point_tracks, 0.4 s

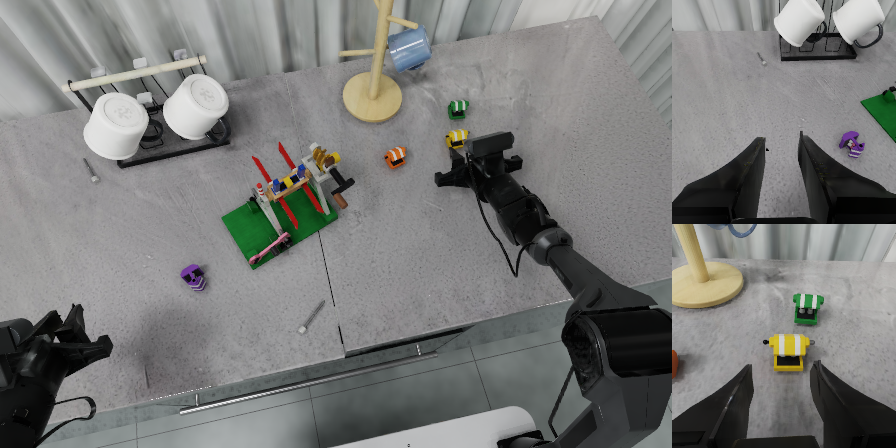R 249 -142 837, -20 -61 77, 97 -24 7, 44. L -366 128 581, -16 -51 84, 98 -19 7, 25. Camera 759, -1 -40 -92
0: (493.8, 184.0, 0.745)
1: (448.3, 154.6, 0.835)
2: (479.7, 147.2, 0.839)
10: (25.1, 394.2, 0.480)
11: (81.7, 315.6, 0.583)
12: (48.0, 322.5, 0.579)

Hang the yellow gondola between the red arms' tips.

0: (494.8, 185.1, 0.755)
1: (450.1, 154.3, 0.843)
2: (481.4, 148.0, 0.849)
10: (25.1, 394.1, 0.480)
11: (82.0, 315.5, 0.583)
12: (47.5, 322.6, 0.579)
